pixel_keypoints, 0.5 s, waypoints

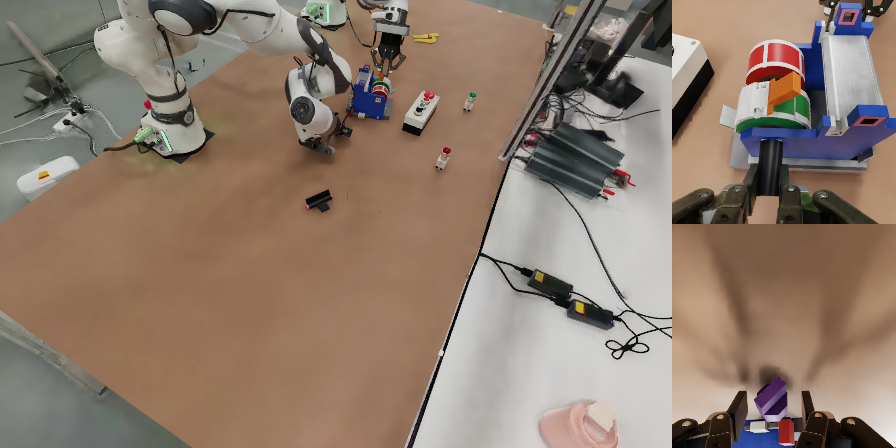R 13 -330 1301, 28 -9 96, -89 -39 22, 50. L 180 -556 1395, -17 93 32, -98 -20 4, 20. Camera 863, 6 -60 -80

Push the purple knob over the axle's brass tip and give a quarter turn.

R494352501511366502497357500 L554230500545281500549282500
